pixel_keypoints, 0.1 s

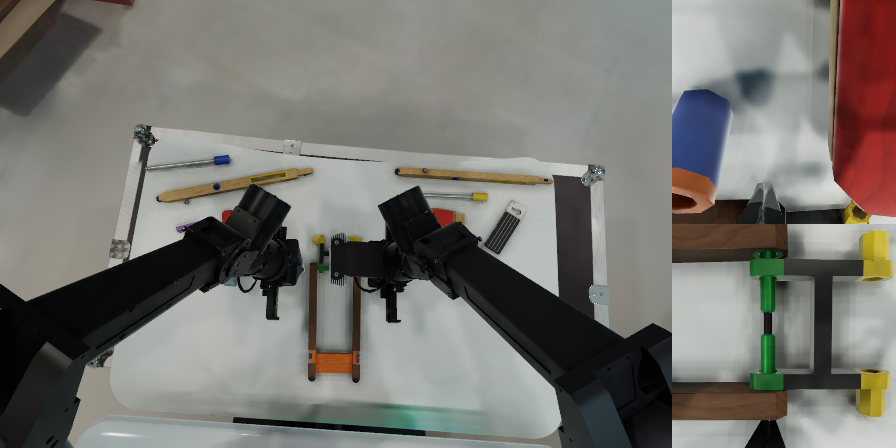R 55 75 744, -38 20 91, 2 -98 22, 0. L -62 72 745, 38 22 90, 3 -97 22, 0. Camera 759, 0 -22 -98

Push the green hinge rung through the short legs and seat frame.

R570554500533576500533558500 L429549500
